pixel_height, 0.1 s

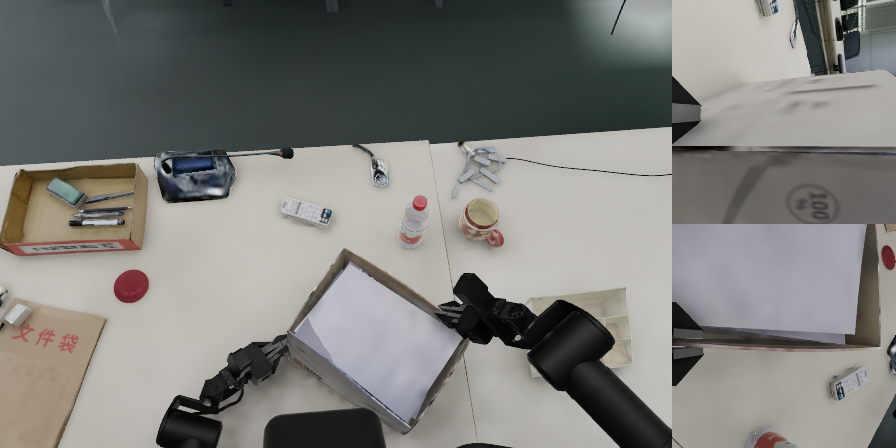R 209 1113 270, -56 77 31, 54 5 84, 7. L -129 1269 244, 76 26 59, 61 2 -79, 0. Camera 1325, -1 92 39, 100 2 0

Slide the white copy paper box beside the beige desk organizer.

R452306211503500496496 L298348056500502497500
